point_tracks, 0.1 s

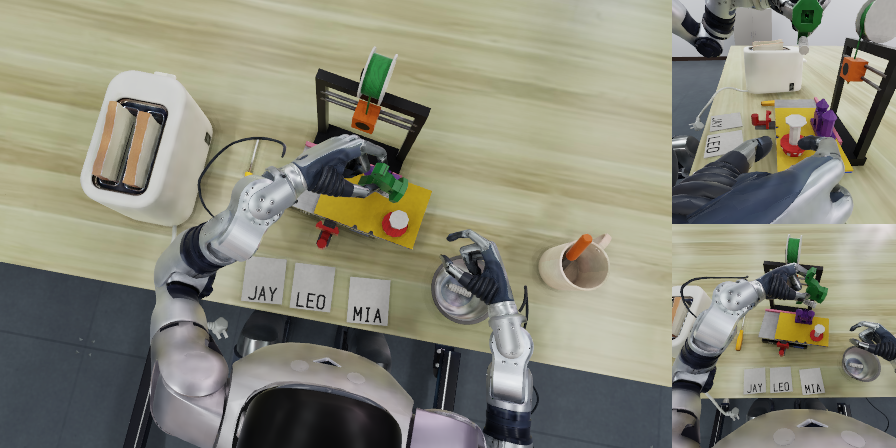R 171 38 663, -90 -38 22, 41 -90 13, 23, tips -5 78 133, -2 114 132, -11 81 86, -26 81 86, -39 85 77. L 58 -57 573, 84 43 32, 43 -90 6, 13, tips 4 83 131, 2 111 132, 12 82 88, 27 82 88, 40 86 80. Camera 819, 2 -17 -98
0: (524.9, 281.0, 0.637)
1: (441.9, 261.8, 0.660)
2: (452.5, 236.3, 0.666)
3: (-0.005, 0.078, 0.133)
4: (-0.002, 0.114, 0.132)
5: (-0.011, 0.081, 0.086)
6: (-0.026, 0.081, 0.086)
7: (-0.039, 0.085, 0.077)
10: (301.3, 136.5, 0.535)
11: (385.3, 169.9, 0.574)
12: (374.6, 192.3, 0.572)
13: (0.004, 0.083, 0.131)
14: (0.002, 0.111, 0.132)
15: (0.012, 0.082, 0.088)
16: (0.027, 0.082, 0.088)
17: (0.040, 0.086, 0.080)

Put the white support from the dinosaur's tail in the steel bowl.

0: (503.4, 262.3, 0.643)
1: (423.4, 244.9, 0.641)
2: (435.0, 216.0, 0.647)
10: (301.2, 136.5, 0.535)
11: (383.1, 174.4, 0.574)
12: (376.7, 187.8, 0.573)
13: (0.004, 0.082, 0.131)
